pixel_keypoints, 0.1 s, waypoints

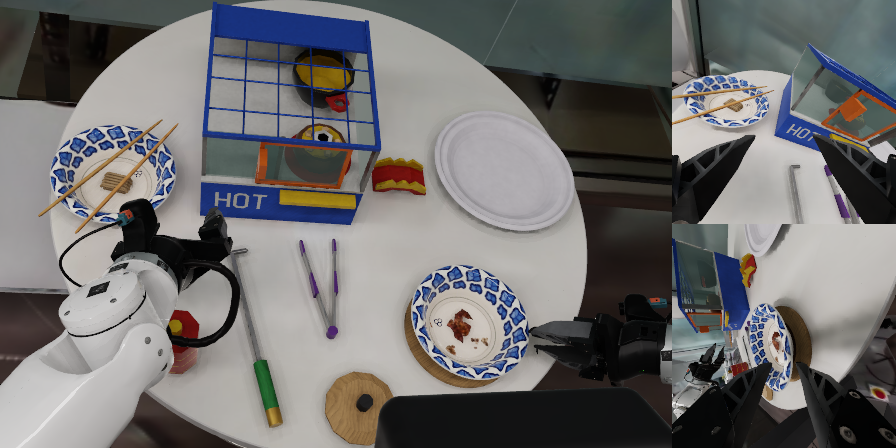R 282 163 910, -82 -4 57, 40 67 62, 29. L -196 -6 846, -1 -49 87, 96 -26 -13, 70. Camera 856, 19 -52 -83

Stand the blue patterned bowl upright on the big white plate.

R778693512684663514691689510
